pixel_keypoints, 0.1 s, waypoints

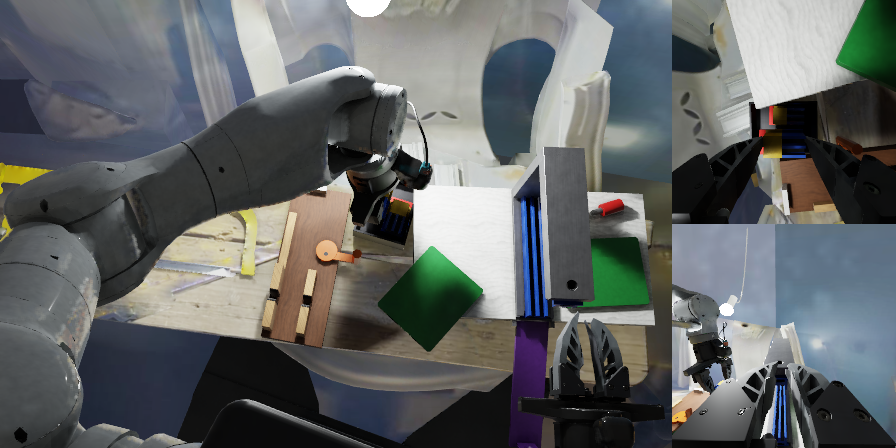R 275 115 746, 5 -96 29, 100 5 -1, 16. L 66 -40 977, 18 33 93, -31 91 -26, 50. Camera 992, 0 -29 -96

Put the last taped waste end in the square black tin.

R746837512720669518755672518 L533421533540481535545458523
